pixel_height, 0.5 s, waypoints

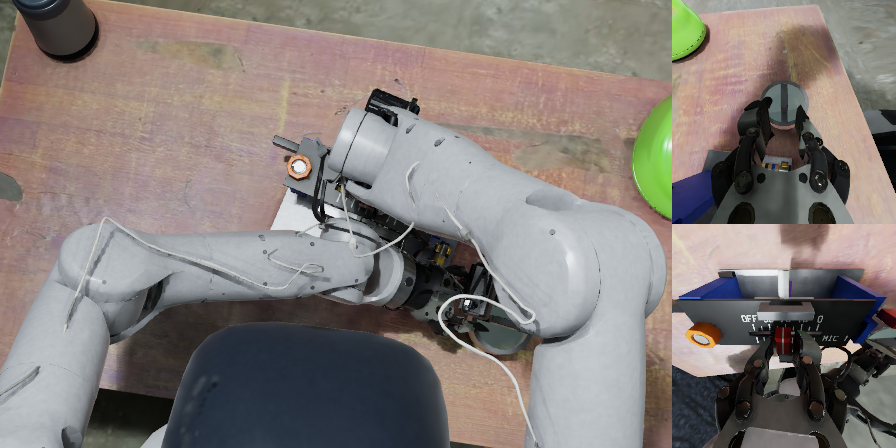R 47 1158 219, -1 100 0, 92 1 -38, 27. L 211 1205 58, 83 50 -25, -28 0 -96, 29. Camera 1303, 0 99 15, 100 0 0

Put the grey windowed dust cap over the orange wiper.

R370197145500500500499 L504322077500500500499
